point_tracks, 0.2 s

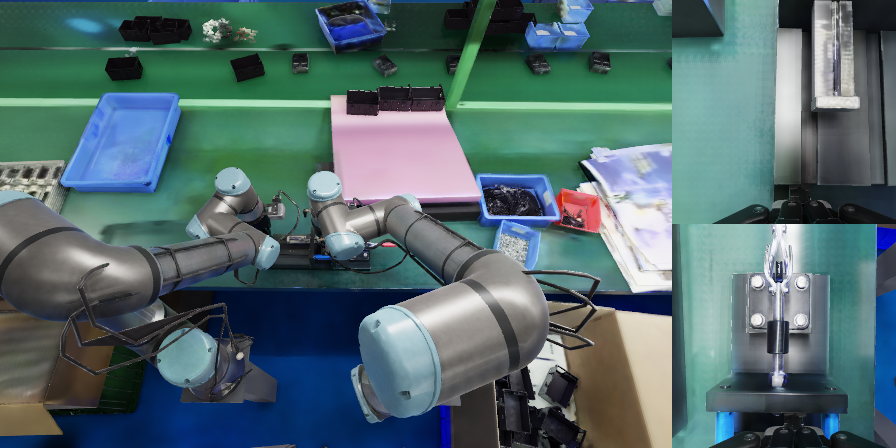R -25 67 1053, 0 49 87, 0 87 -49, 0. L -210 47 1119, 13 49 86, 0 87 -50, 0. Camera 1039, 0 -49 -87
0: (326.6, 226.8, 0.949)
1: (327.7, 243.5, 1.058)
2: (327.6, 249.5, 1.048)
10: (256.8, 219.8, 1.016)
11: (268.9, 241.9, 1.114)
12: (269.5, 236.1, 1.124)

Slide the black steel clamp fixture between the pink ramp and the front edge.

0: (329.5, 226.3, 0.947)
1: (330.4, 243.0, 1.056)
2: (330.4, 249.1, 1.046)
10: (259.4, 218.7, 1.013)
11: (271.3, 240.9, 1.111)
12: (271.8, 235.1, 1.121)
